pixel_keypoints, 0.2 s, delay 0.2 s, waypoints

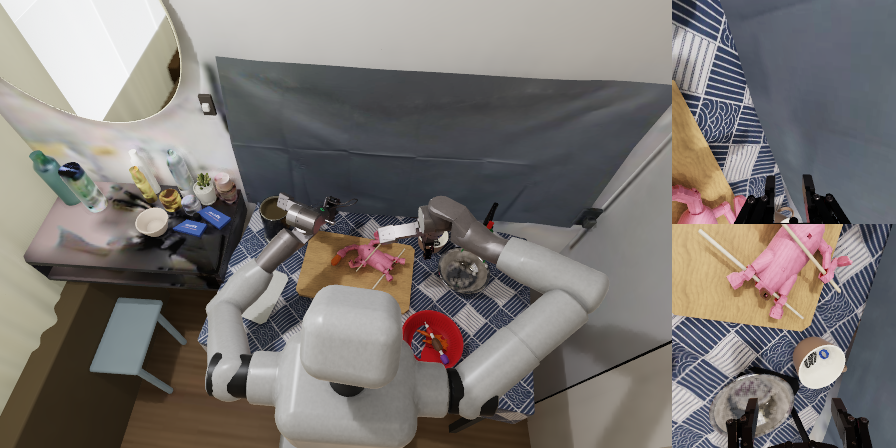R 266 56 1196, 9 28 95, -6 -95 29, 69. L 2 -55 1318, 34 -20 92, 26 -92 -30, 25. Camera 1243, 0 -56 -83

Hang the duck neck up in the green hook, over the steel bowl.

R565509565557554548566514557 L487485500502464499499487501
